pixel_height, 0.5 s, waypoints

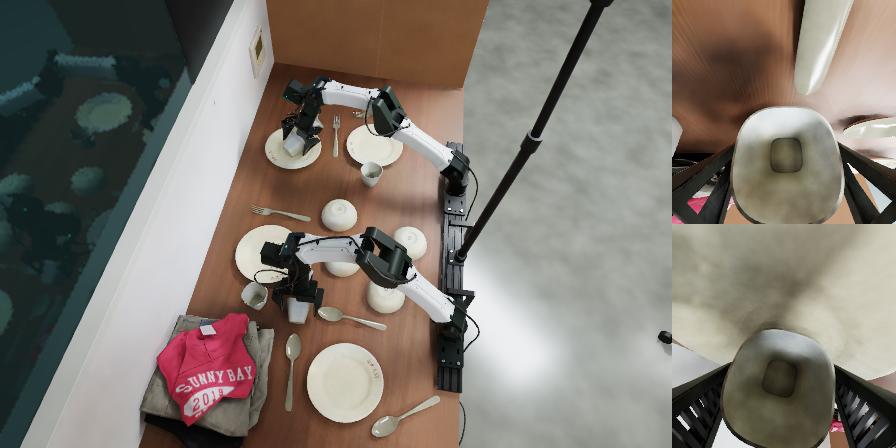R -145 1213 1083, -41 88 -26, 75 16 -65, 94. L -107 1221 464, -6 89 -45, 99 1 -11, 95. Camera 1252, 0 85 53, 100 0 0

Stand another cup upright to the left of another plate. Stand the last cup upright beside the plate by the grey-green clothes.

R295144038500500500501 L298310029501500500501
